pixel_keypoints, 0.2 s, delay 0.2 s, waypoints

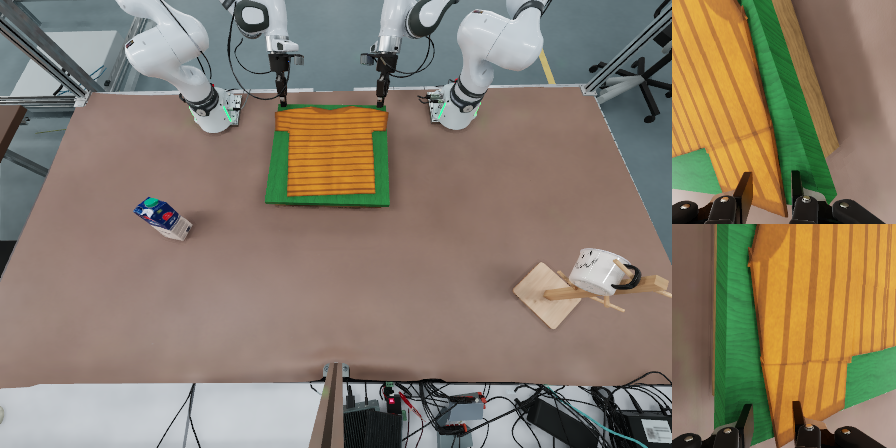R -217 -499 1069, 1 86 52, 4 52 -86, 32. L 182 -492 1060, -9 86 50, 35 -44 82, 31. Camera 932, -2 -34 -94

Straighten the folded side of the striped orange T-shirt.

R442252465448304473445306462 L550254463546307469543307457
